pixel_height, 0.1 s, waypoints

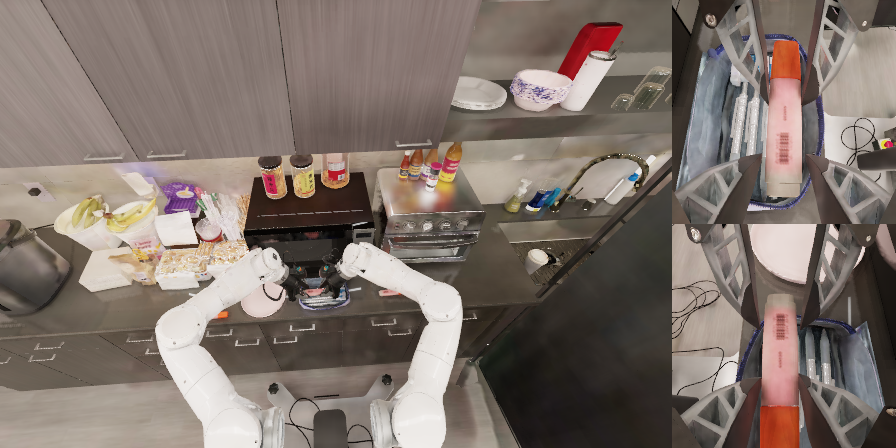R -68 1022 569, -57 82 -6, -9 0 100, 24. L -119 1023 565, 53 85 5, 10 0 -100, 32. Camera 1129, -1 74 67, 100 1 0

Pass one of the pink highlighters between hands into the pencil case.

R321291106500501500476 L308292106500501500468
